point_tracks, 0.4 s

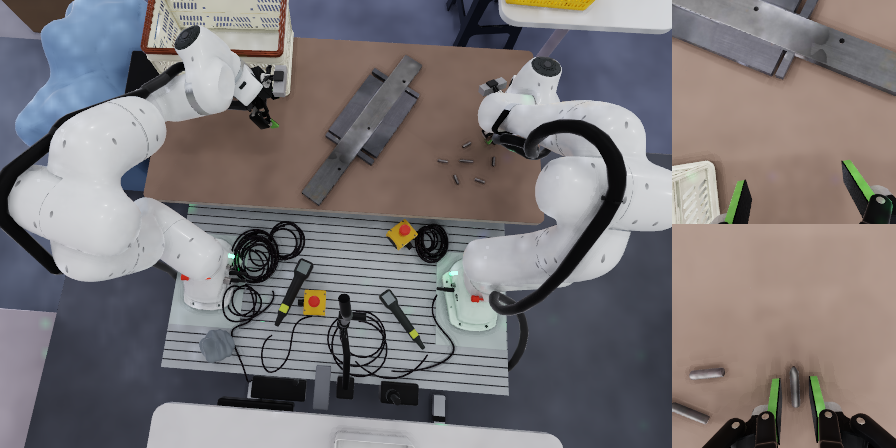R 491 -271 1278, 0 26 97, 89 -45 12, 29. L -170 -317 1161, 41 23 88, 0 97 -26, 88. Camera 1182, 1 -25 -97
0: (508.8, 117.6, 1.162)
1: (486.5, 140.5, 1.275)
2: (499.6, 133.9, 1.281)
10: (250.9, 90.3, 1.055)
11: (275.4, 129.5, 1.147)
12: (276.7, 95.5, 1.175)

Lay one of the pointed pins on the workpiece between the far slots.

0: (507.9, 118.1, 1.167)
1: (489.6, 139.0, 1.281)
2: (495.0, 136.3, 1.284)
10: (250.9, 90.2, 1.056)
11: (275.4, 129.5, 1.147)
12: (276.7, 95.5, 1.175)
